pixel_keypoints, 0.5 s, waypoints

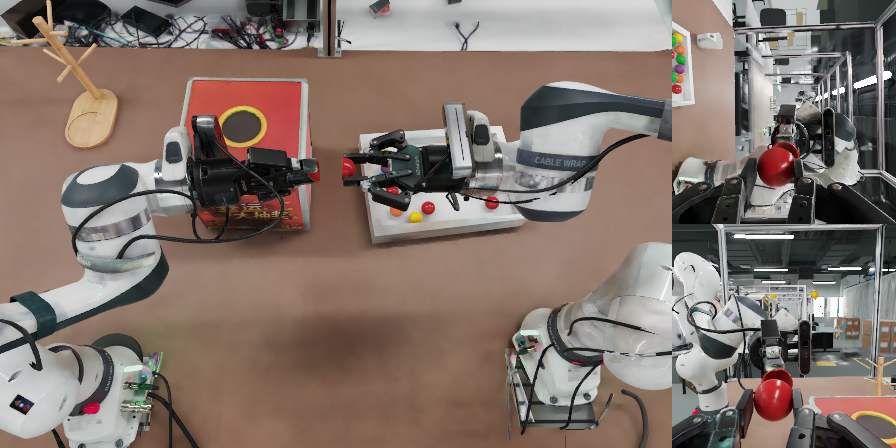R 24 -87 636, -100 1 2, 0 -93 38, 35. L -43 -83 638, 98 -13 12, 6 -38 -92, 34. Camera 1027, 2 -38 -92

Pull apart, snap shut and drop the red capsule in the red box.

R594416503519424517519408496 L387440491462419521462428472
